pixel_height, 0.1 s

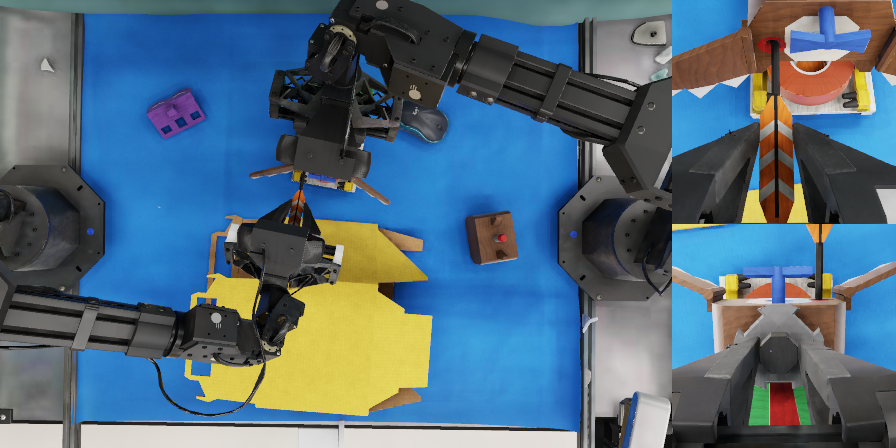R -6 564 124, -11 95 -31, -98 -5 19, 20. L -55 612 30, 13 62 77, 98 3 -20, 17. Camera 722, 0 100 2, 100 0 0

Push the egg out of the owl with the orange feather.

R329140156500500499480 L296203110501500501483
